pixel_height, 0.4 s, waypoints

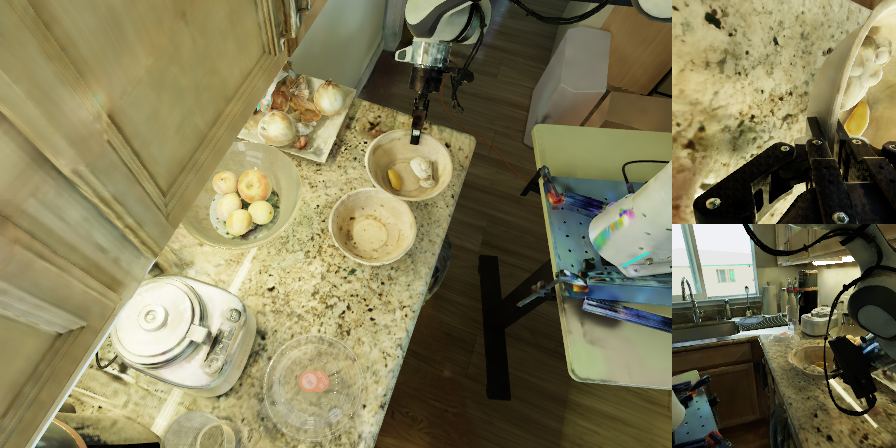R 196 843 665, -11 75 -66, -19 -66 -72, 11. Camera 961, 0 89 46, 100 0 0

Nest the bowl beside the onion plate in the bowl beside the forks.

R393169121504504500501
